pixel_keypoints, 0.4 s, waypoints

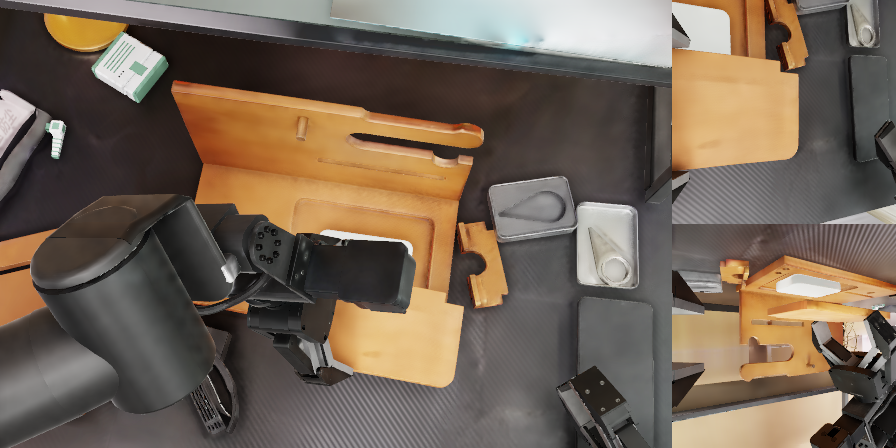R 214 144 722, -49 -83 27, 0 -31 -95, 37. L 14 90 772, 48 36 80, -19 93 -31, 87. Camera 834, 0 -31 -95

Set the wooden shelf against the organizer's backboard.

L443577497505706502520566495
